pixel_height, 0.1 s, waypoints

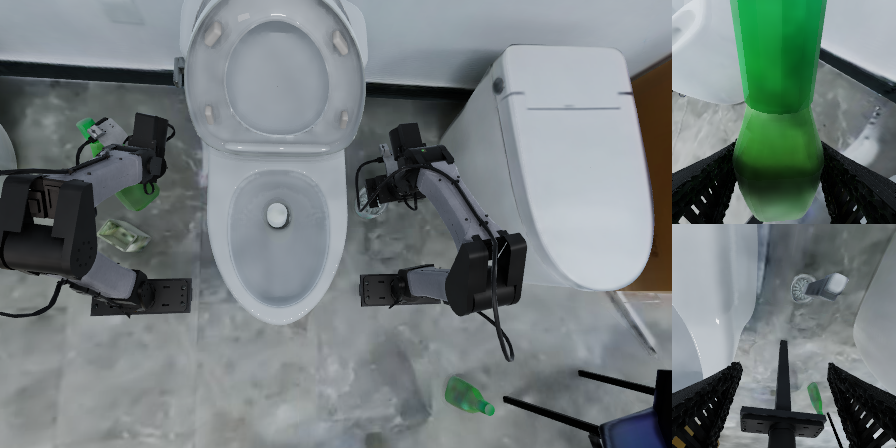R 267 850 237, 0 100 0, 98 0 20, 93. L -394 882 309, -69 66 27, 57 28 77, 73. Camera 1309, 15 97 19, 99 -16 0

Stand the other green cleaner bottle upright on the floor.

R388197459500500500501 L101142401524490512459
